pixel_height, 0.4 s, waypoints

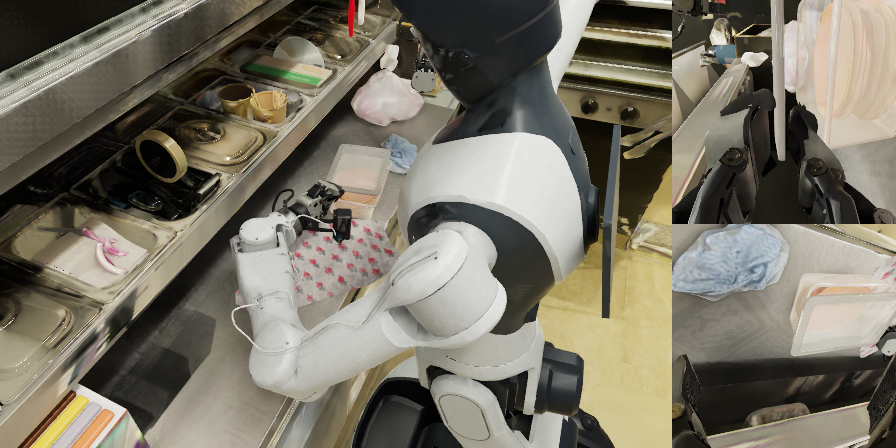R 213 630 1153, -13 93 -34, -6 -35 -93, 120. L -2 754 905, 65 3 76, -1 100 -4, 9. Camera 843, 0 69 72, 100 0 0

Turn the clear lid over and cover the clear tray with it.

R420091213500500500499 L337194078497500500491
